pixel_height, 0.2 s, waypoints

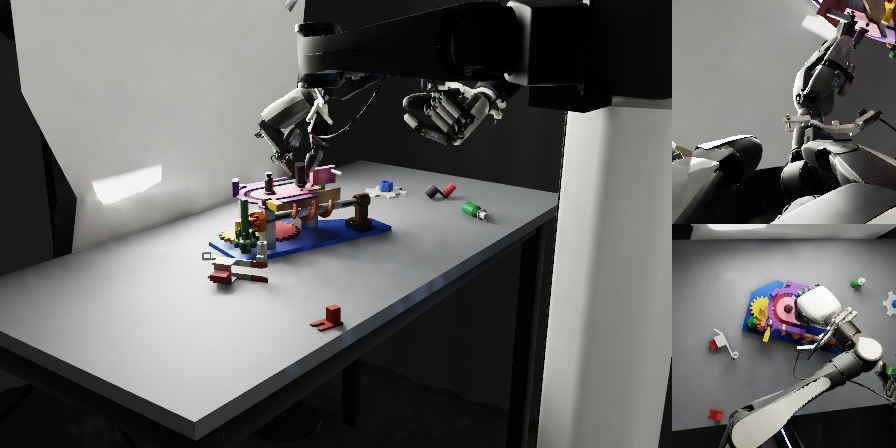R 145 260 1519, -100 -7 1, -4 40 -92, 30, tips -12 -100 80, -12 -44 85, -23 -74 14, -41 -74 7, -58 -73 -5. L -68 363 1465, 14 98 17, -99 13 6, 18, tips 14 -93 77, 13 -49 76, 18 -72 14, 35 -73 4, 53 -71 -3. Camera 492, 0 31 95, 100 0 0

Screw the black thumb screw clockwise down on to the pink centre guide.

R410111231501500500506t500502500i500500500 L301167131489500503482t500500500m500500500r500500500
